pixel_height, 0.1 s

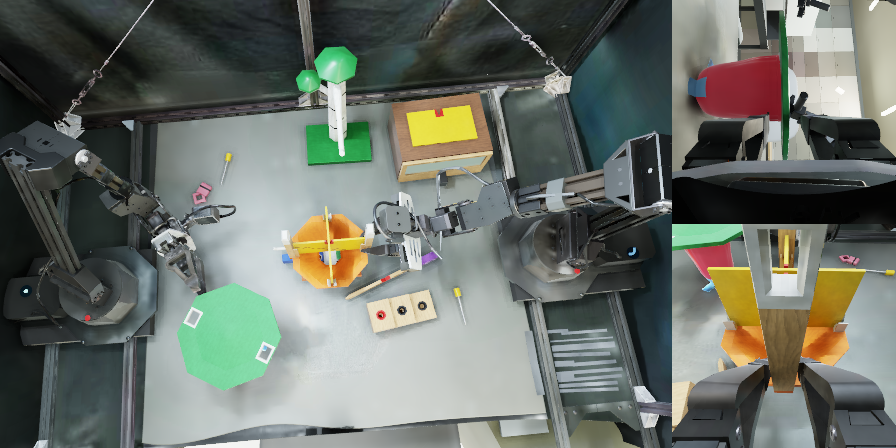R 46 922 232, -82 56 -8, -10 0 100, 20. L -282 910 139, 61 -4 -79, -3 -100 3, 26. Camera 1019, -1 96 28, 100 1 0

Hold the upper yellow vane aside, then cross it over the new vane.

R365244096500500500480 L205272114522519488501
